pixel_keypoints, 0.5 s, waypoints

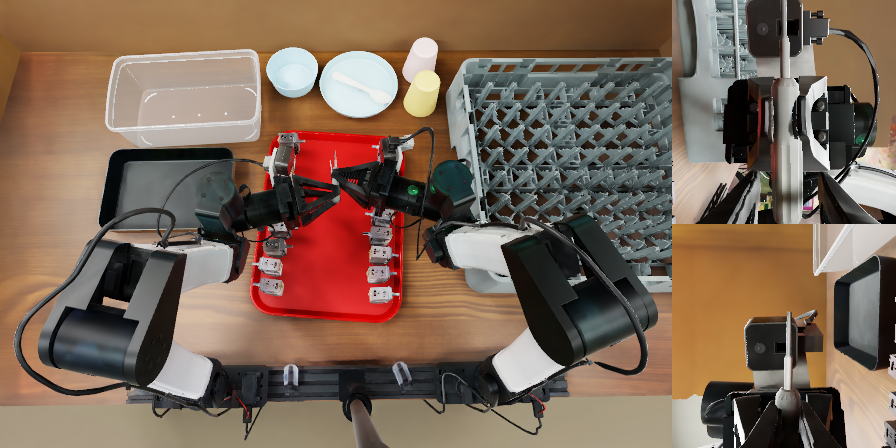R 5 -81 658, -95 -29 12, 1 34 94, 10. L -6 -49 645, 97 -21 8, 1 -31 -95, 29. Camera 787, 0 -31 -95

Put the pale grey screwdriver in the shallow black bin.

R571459499503425507503433492 L426477501495445511497459497
